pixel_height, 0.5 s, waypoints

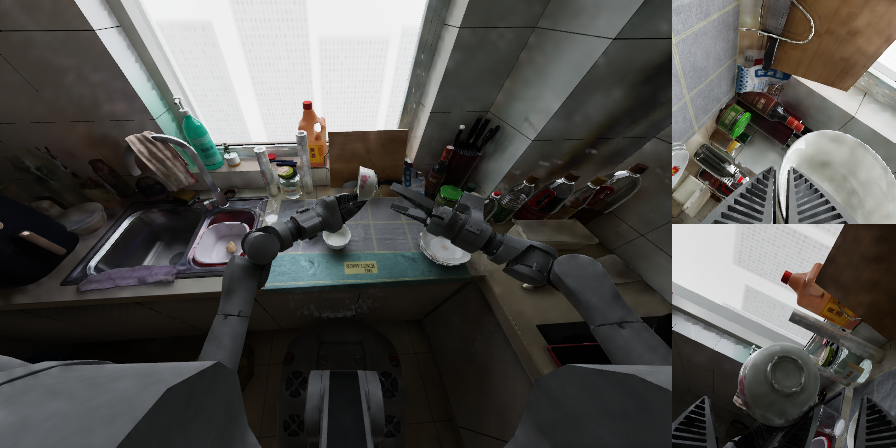R 169 380 419, -79 -1 61, 26 90 36, 118. L 82 419 457, 78 13 62, -25 -83 50, 9. Base. Head 0 50. Camera 650, 0 76 64, 100 0 0

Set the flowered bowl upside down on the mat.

R386187294514484498502 L364197251485488479491 B500500501 E500499
